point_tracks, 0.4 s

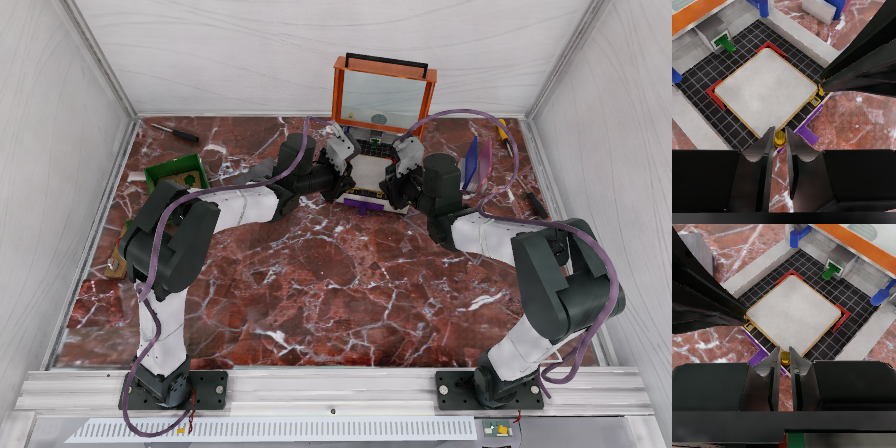R 111 -93 914, -52 -49 70, 83 -48 27, 9. L 33 -100 929, 77 -24 59, 54 74 -40, 9. Camera 857, 1 -51 -86
0: (420.1, 207.5, 0.830)
1: (379.9, 185.7, 0.910)
2: (390.1, 180.0, 0.918)
10: (308.0, 190.7, 0.858)
11: (353.9, 185.0, 0.923)
12: (346.9, 176.1, 0.934)

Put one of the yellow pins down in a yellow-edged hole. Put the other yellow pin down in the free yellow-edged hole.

0: (417.4, 207.7, 0.835)
1: (378.8, 185.0, 0.915)
2: (385.8, 181.0, 0.921)
10: (308.9, 188.6, 0.854)
11: (354.5, 180.6, 0.918)
12: (349.6, 174.7, 0.926)
